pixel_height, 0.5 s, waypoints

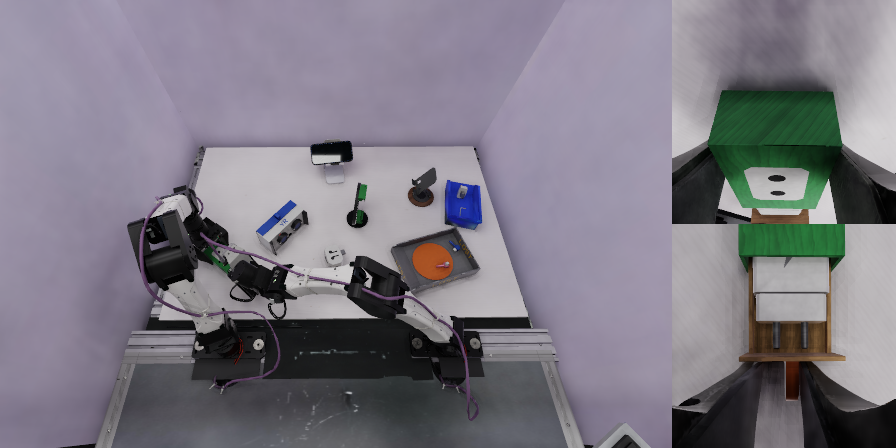R -264 923 361, -60 64 48, 61 -3 80, 24. L -383 929 457, 0 100 -1, 59 1 81, 64. Camera 951, 0 85 52, 100 0 0

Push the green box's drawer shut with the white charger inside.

R242271025497499499499 L217252022500500500460
